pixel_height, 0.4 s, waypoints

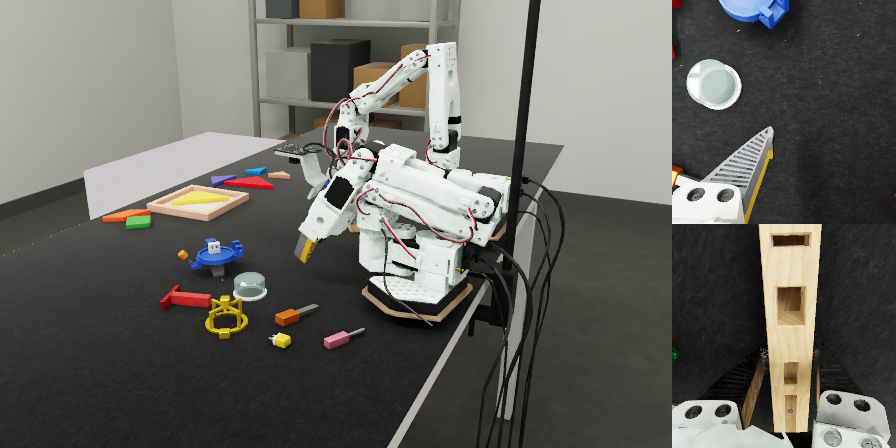R 18 321 958, -1 100 0, -98 -1 -19, 26. L -29 302 717, -47 86 21, 44 3 90, 110. Camera 340, 0 35 94, 100 0 0

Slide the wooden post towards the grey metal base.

R347203020500499500515 L313253036
